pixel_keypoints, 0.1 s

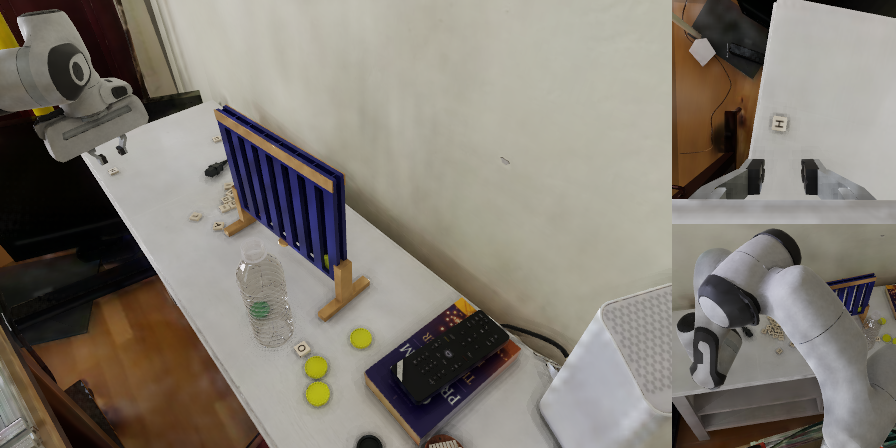R -482 -150 918, 8 74 67, 66 -54 52, 32. Camera 566, -4 -72 -69

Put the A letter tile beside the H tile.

R262329487275416482300397489
